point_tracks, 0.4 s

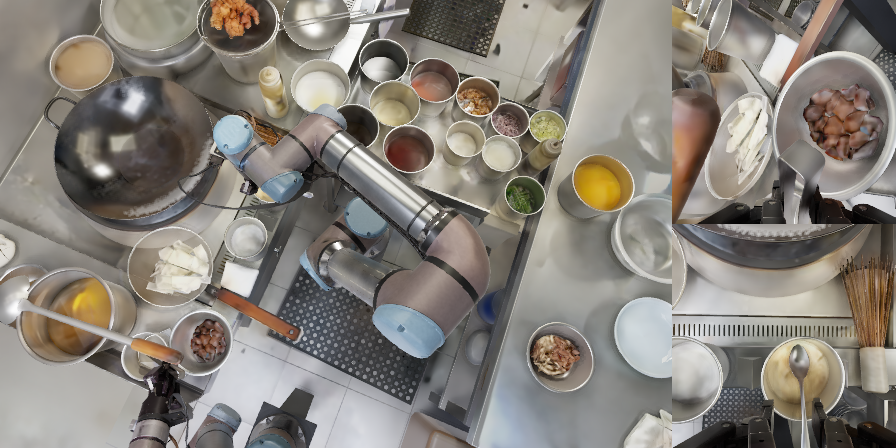R -193 -121 1166, 3 18 98, 38 -91 16, 34. L -431 367 1154, -9 -56 82, 29 78 56, 22. Camera 1338, 0 -25 -97
0: (252.5, 163.4, 1.048)
1: (258.1, 187.0, 1.161)
2: (266.3, 168.6, 1.170)
10: (158.4, 407.3, 1.055)
11: (173.5, 370.4, 1.165)
12: (165.5, 360.8, 1.142)

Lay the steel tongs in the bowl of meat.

0: (252.5, 163.4, 1.047)
1: (258.0, 187.0, 1.161)
2: (266.3, 168.6, 1.170)
10: (160.5, 418.3, 1.023)
11: (173.2, 379.7, 1.132)
12: (173.9, 374.3, 1.123)
